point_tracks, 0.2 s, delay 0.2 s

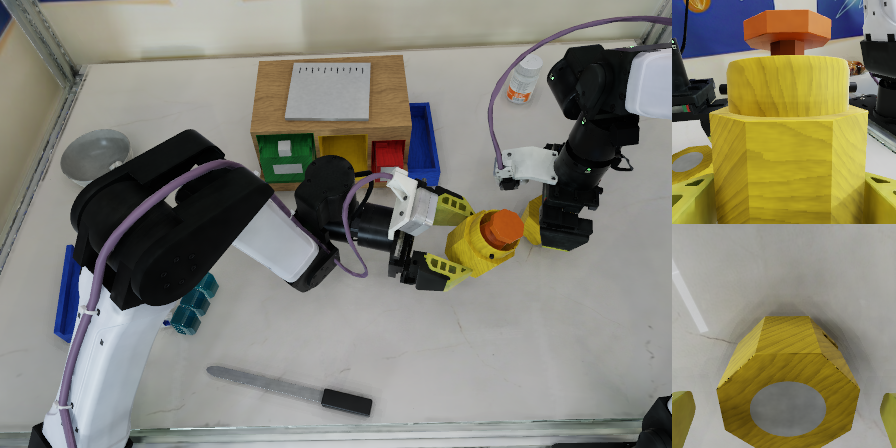R 313 -18 674, 5 53 84, 25 -83 51, 92. L 163 28 577, 96 20 -19, -27 86 -44, 64. Camera 619, -5 -54 -84
0: (586.0, 157.2, 0.573)
1: (551.8, 244.3, 0.646)
2: (553.3, 181.2, 0.703)
10: (373.4, 227.1, 0.600)
11: (463.0, 277.3, 0.559)
12: (472.7, 217.7, 0.596)

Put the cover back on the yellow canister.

0: (581.3, 164.6, 0.585)
1: (548.4, 249.6, 0.658)
2: (550.0, 186.9, 0.715)
10: (373.3, 227.2, 0.601)
11: (465.4, 262.3, 0.568)
12: (470.4, 231.5, 0.587)
